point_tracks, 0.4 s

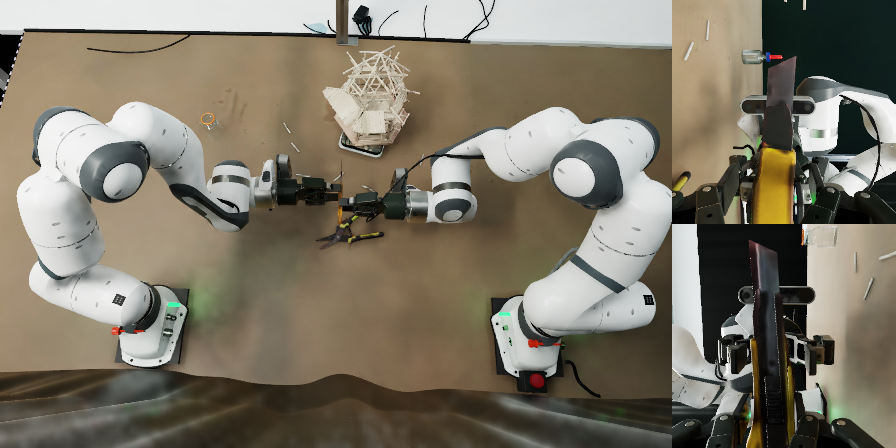R 20 -52 1192, -100 -2 2, 1 32 95, 41. L 7 -87 1205, 100 2 -2, -1 -33 -95, 63. Camera 1273, -1 -32 -95
0: (386.9, 206.0, 1.190)
1: (343.2, 200.9, 1.163)
2: (343.1, 208.9, 1.221)
10: (295.4, 192.1, 1.207)
11: (338.4, 186.7, 1.166)
12: (338.6, 198.4, 1.245)

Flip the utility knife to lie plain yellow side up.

0: (386.9, 206.0, 1.189)
1: (343.2, 203.6, 1.182)
2: (343.1, 206.4, 1.202)
10: (295.8, 191.8, 1.207)
11: (338.9, 190.6, 1.192)
12: (339.0, 194.6, 1.219)
